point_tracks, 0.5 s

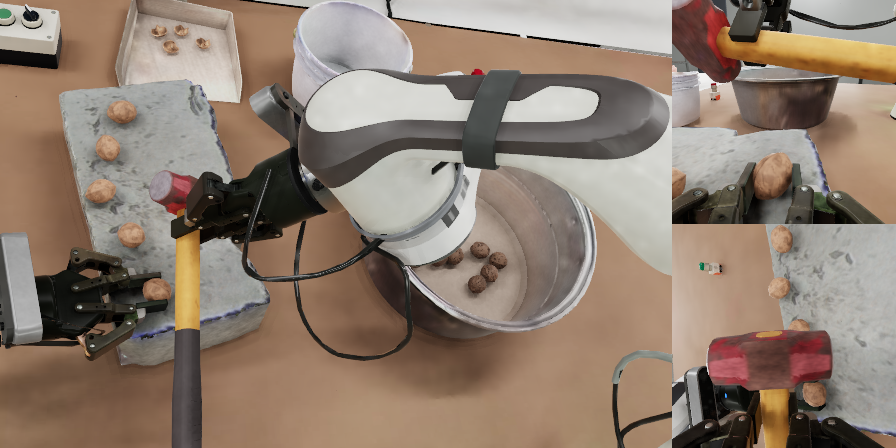R -166 8 705, -85 33 41, 51 32 80, 25. L -226 85 768, 86 -9 51, 33 85 -42, 33. Camera 847, 25 -50 -83
0: (275.7, 193.9, 0.656)
1: (176.2, 224.6, 0.688)
2: (203.8, 236.9, 0.723)
10: (47.6, 307.7, 0.707)
11: (158.1, 311.9, 0.757)
12: (149.2, 274.0, 0.779)

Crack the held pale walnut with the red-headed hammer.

0: (235.0, 148.7, 0.680)
1: (185.3, 205.5, 0.755)
2: (200.9, 206.7, 0.767)
10: (46.2, 305.6, 0.711)
11: (152.9, 297.5, 0.770)
12: (149.3, 283.1, 0.779)
